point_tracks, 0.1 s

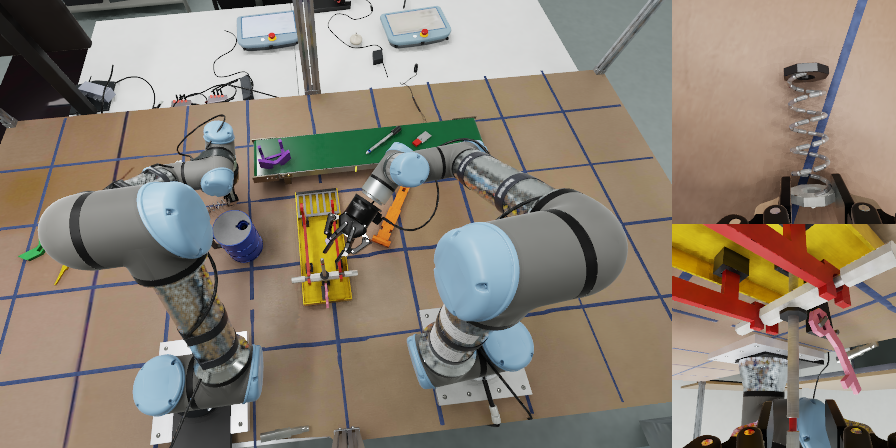R -9 81 904, -55 83 10, 78 56 -28, 38. L -365 -83 1148, -21 51 83, -47 -80 38, 30. Camera 1019, -2 -42 -91
0: (357.7, 216.8, 0.893)
1: (324.3, 247.9, 0.913)
2: (341.3, 260.5, 0.896)
10: (226.2, 177.4, 1.048)
11: (225.9, 194.0, 1.157)
12: (231.0, 205.4, 1.138)

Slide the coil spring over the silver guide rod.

0: (357.8, 216.8, 0.892)
1: (324.4, 247.8, 0.912)
2: (341.2, 260.4, 0.896)
10: (225.0, 175.2, 1.037)
11: (226.3, 195.4, 1.141)
12: (228.4, 200.1, 1.133)
